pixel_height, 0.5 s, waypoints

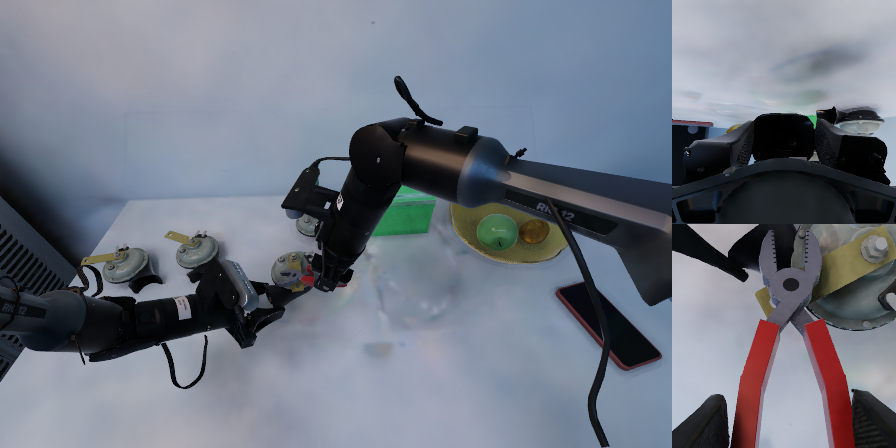R -27 383 279, -32 95 4, 26 5 96, 47. L -133 478 284, 70 54 47, -57 3 82, 53. Camera 548, -3 72 70, 100 4 0

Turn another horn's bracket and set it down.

R328270165498501500498 L269301070500501500459
